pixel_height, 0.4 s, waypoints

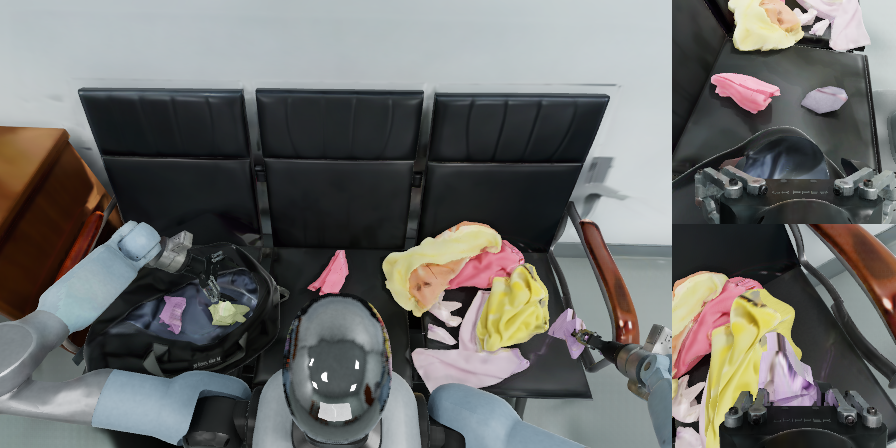R 619 1001 345, 0 82 57, 87 28 -40, 42. L -279 990 491, 62 78 3, 9 -3 -99, 103. Camera 1231, -1 82 57, 100 1 0

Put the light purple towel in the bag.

R593319323501461491458 L278266331504511455501
